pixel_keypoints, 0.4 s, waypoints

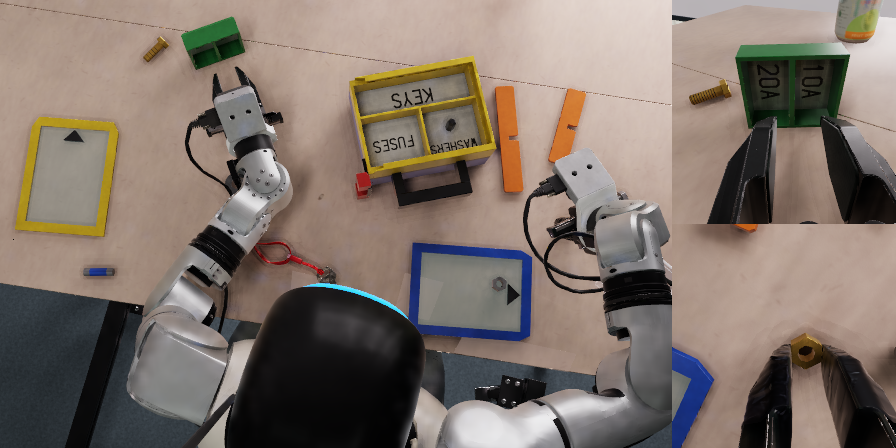R 301 0 920, -12 -4 99, 91 -40 10, 16. L -142 -192 930, -34 -88 32, 94 -34 7, 25. Camera 920, 0 -18 -98

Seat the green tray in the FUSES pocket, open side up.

R779506498726505499739495497 L421399501407276500379291501
